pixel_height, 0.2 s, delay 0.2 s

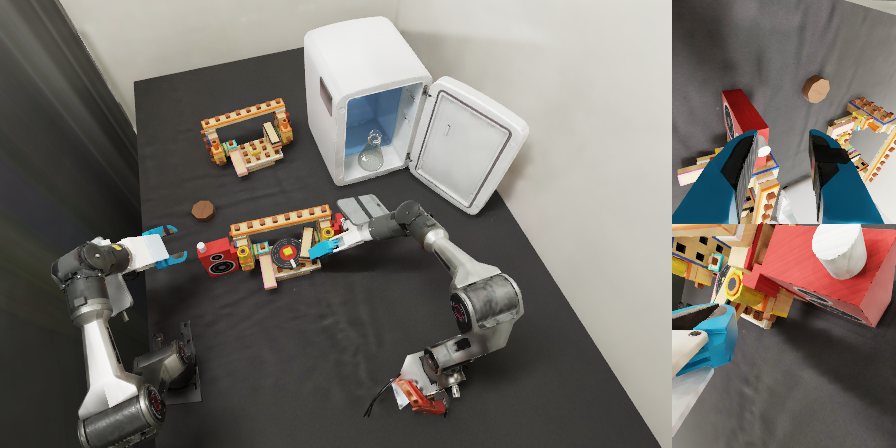R -46 928 457, -71 70 12, 66 58 48, 0. L -370 840 441, 8 83 55, -40 -48 78, 45. Camera 1030, 1 86 51, 100 -1 0

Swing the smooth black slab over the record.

R308255103500500501500 L176243190500500500501
